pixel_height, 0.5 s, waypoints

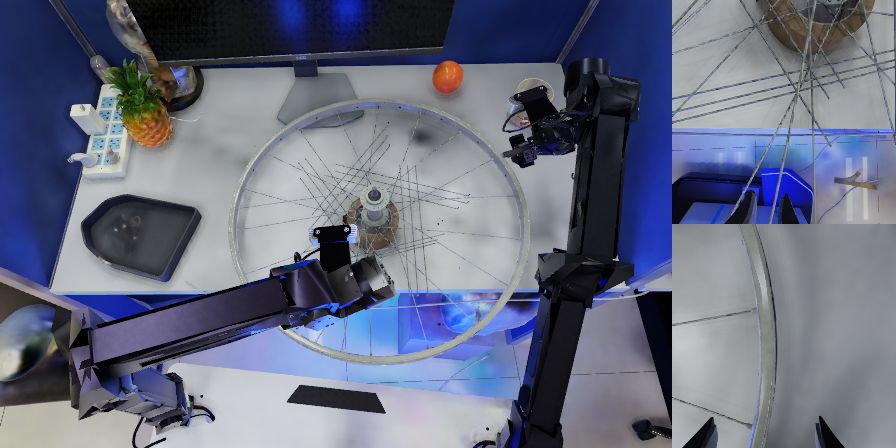R 350 738 476, -11 96 27, 94 1 35, 43. L -2 738 221, 13 89 43, 99 -16 2, 11. Camera 886, -2 91 41, 100 2 0

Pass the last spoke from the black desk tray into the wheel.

R527154147499502499501 L331282153500501500499
